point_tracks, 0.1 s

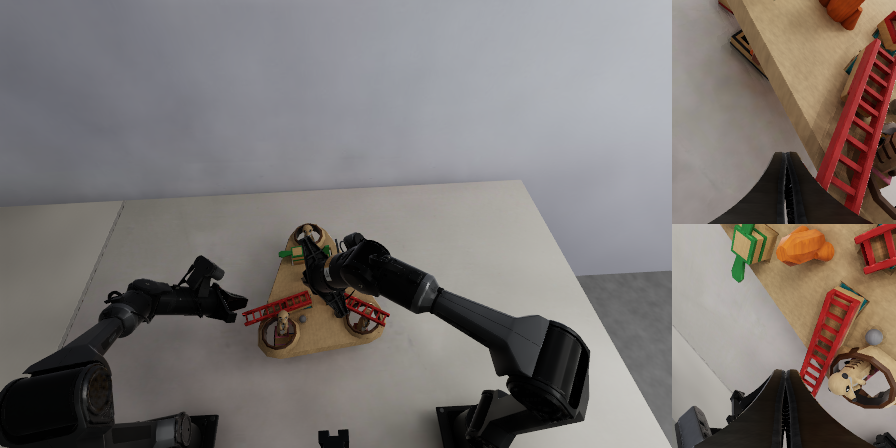R -55 112 711, -46 19 87, 45 89 4, 0. L -221 181 810, 66 18 73, 69 26 -68, 0. Camera 887, -3 -62 -79
0: (335.9, 274.9, 0.606)
1: (307.0, 274.3, 0.710)
2: (311.4, 282.9, 0.711)
10: (191.7, 301.1, 0.722)
11: (243.4, 303.6, 0.803)
12: (239.1, 300.0, 0.816)

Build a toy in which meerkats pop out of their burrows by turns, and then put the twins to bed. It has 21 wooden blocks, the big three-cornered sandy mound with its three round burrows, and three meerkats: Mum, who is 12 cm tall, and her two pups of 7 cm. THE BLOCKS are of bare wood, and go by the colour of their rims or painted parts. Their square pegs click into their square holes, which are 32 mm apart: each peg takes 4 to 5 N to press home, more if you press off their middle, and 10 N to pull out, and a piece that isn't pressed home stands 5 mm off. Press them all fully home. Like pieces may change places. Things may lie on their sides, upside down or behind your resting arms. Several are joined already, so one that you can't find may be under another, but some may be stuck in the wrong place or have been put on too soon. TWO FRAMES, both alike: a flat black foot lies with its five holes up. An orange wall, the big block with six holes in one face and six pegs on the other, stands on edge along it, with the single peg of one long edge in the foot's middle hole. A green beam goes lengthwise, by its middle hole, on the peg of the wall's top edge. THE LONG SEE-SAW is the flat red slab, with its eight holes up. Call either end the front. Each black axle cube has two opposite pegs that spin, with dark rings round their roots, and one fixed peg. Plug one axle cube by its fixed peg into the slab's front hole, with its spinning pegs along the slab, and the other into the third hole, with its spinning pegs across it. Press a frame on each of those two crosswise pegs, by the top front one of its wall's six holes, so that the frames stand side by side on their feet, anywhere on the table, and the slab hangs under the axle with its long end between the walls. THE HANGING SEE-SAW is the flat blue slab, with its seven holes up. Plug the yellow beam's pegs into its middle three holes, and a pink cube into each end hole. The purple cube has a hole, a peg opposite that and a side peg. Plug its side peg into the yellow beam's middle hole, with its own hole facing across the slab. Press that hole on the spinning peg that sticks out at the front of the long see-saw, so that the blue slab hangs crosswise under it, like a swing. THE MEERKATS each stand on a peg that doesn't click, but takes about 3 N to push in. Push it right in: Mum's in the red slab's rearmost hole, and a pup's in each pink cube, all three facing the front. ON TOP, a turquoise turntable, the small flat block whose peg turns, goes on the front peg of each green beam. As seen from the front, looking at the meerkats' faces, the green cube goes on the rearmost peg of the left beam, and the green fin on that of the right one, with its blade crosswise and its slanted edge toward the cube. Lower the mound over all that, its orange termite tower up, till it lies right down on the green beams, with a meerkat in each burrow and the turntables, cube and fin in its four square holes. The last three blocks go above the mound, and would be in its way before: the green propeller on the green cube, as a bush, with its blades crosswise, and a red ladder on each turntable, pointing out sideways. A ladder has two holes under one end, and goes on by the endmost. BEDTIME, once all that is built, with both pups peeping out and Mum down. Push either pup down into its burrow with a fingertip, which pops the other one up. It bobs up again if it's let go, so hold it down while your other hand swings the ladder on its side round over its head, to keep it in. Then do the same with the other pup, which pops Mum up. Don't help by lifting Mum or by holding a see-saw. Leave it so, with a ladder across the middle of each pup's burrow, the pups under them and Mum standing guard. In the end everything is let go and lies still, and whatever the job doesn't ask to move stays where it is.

0: (326.8, 284.6, 0.610)
1: (298.3, 285.0, 0.712)
2: (303.2, 293.4, 0.713)
10: (191.6, 301.1, 0.722)
11: (243.3, 303.6, 0.803)
12: (239.0, 300.0, 0.816)
